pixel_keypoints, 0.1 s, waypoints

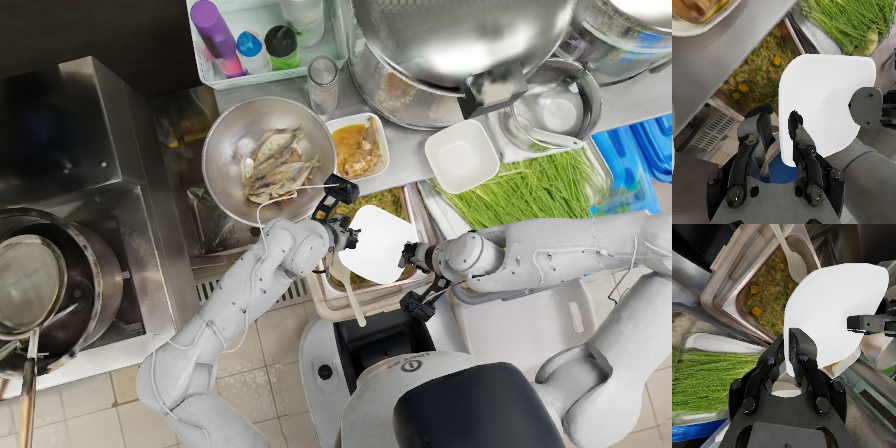R 151 73 1131, -44 5 90, -82 -44 -37, 4. L 32 16 1135, 46 -10 88, 83 41 -38, 19. Camera 1222, 0 -5 -100

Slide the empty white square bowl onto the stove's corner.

R601551500571552499565547501 L489521499519513503511508497
